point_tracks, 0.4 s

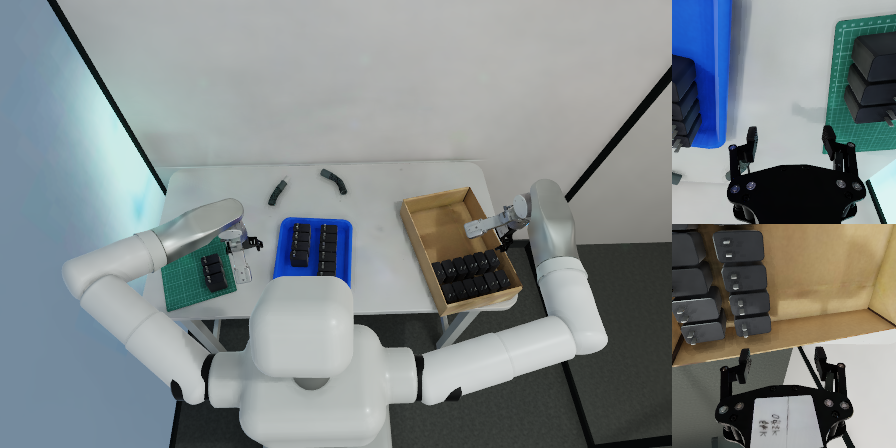R 478 35 1217, -2 34 94, -23 -92 33, 68. L -279 79 1250, -4 36 93, -98 19 -11, 69. Camera 1218, 0 -53 -85
0: (512.5, 221.9, 1.104)
1: (500.6, 249.5, 1.203)
2: (490.0, 222.2, 1.232)
10: (238.2, 236.8, 1.138)
11: (230.9, 252.5, 1.245)
12: (260.0, 246.9, 1.255)

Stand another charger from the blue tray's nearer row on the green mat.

0: (512.5, 221.9, 1.104)
1: (500.7, 249.7, 1.203)
2: (490.0, 222.0, 1.232)
10: (260.5, 236.9, 1.143)
11: (251.7, 251.4, 1.252)
12: (280.7, 247.9, 1.258)
